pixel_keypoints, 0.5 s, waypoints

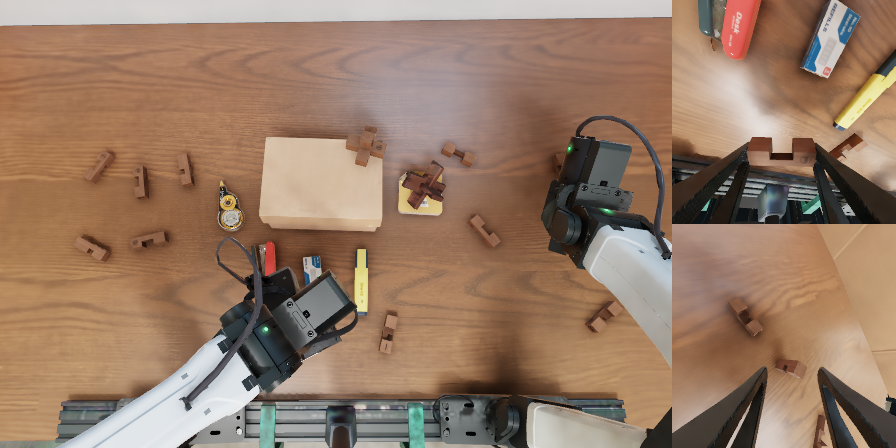R 417 -34 635, 66 -14 74, 74 29 -61, 52. L -46 174 624, 15 23 96, 89 -45 -3, 61. Camera 705, -1 -25 -97

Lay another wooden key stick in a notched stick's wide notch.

R770451468737458492794453498 L451668499483654500460670498
